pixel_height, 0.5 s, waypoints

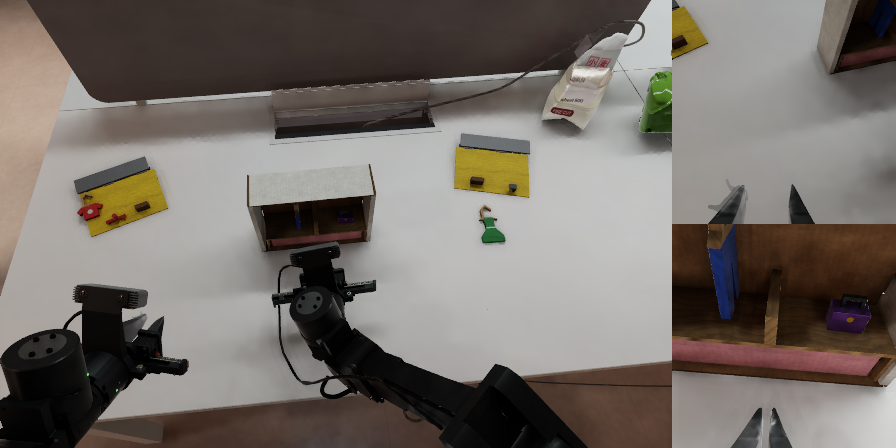R -30 697 330, -11 38 92, 99 -3 13, 4. L -258 577 182, 12 62 78, 99 0 -15, 22. Camera 748, 0 86 51, 100 0 0

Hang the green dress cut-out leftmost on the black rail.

R396252060473505488526 L150323171500500502501
